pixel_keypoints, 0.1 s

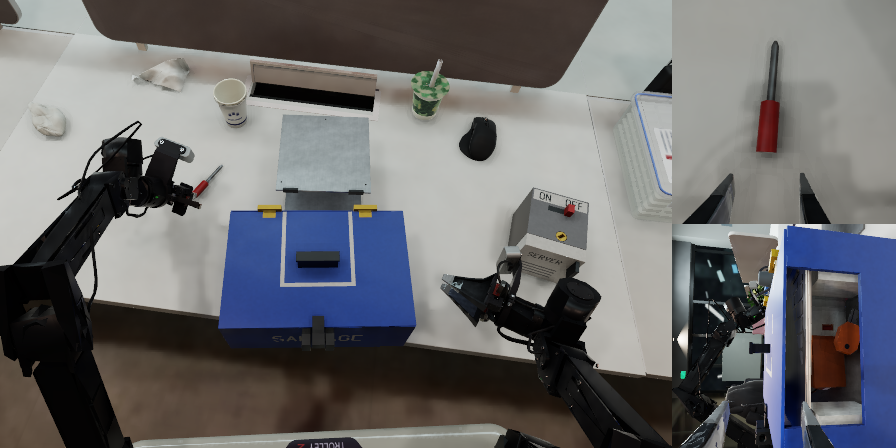R 192 104 758, -87 -38 31, 10 49 87, 40. L -320 -66 938, 23 -6 97, 91 36 -20, 40. Camera 850, 4 -49 -87

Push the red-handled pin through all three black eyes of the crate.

R682637500614582503610599497 L312449507363456504337439506
